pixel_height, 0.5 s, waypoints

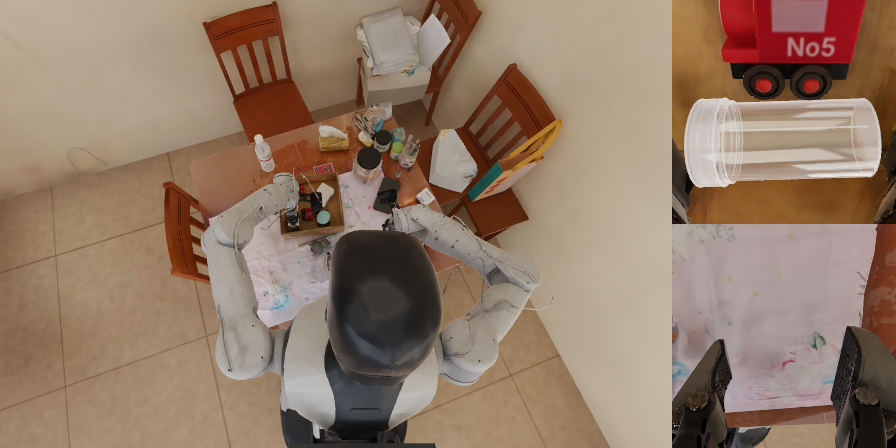R 226 1124 389, -7 96 26, 96 -1 28, 65. L -155 1226 466, 4 100 1, 10 0 -99, 117. Camera 1255, 1 94 33, 100 -1 0

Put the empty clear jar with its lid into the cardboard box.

R392225131500500500501 L292210089500500500500
